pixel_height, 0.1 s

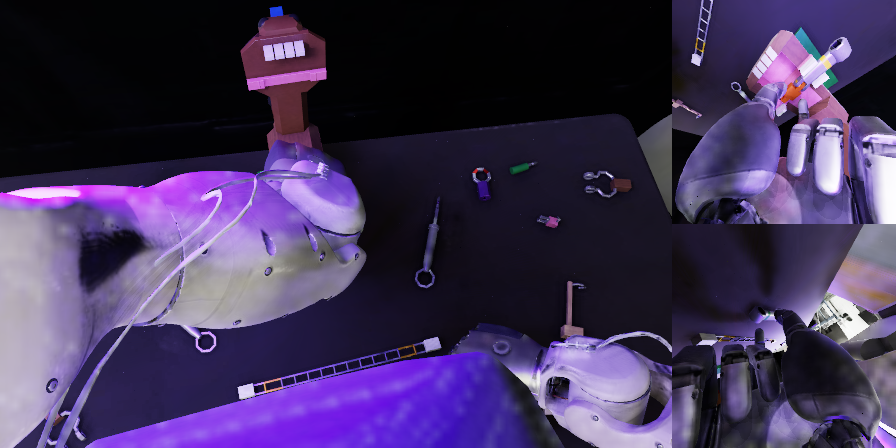R 131 769 97, -45 85 -28, 53 0 -85, 32, tips -49 -71 195, -47 -115 200, -27 -77 97, -7 -80 92, 12 -87 82. L -36 635 305, -19 98 2, -20 -6 98, 29, tips -48 73 189, -45 114 194, -27 81 96, -7 82 90, 12 88 79. Camera 798, 0 91 42, 100 0 0

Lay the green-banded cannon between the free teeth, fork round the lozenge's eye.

R433403025500500500501t500499500i500500500 L307218163500500500503t500500500i500500500m500500500
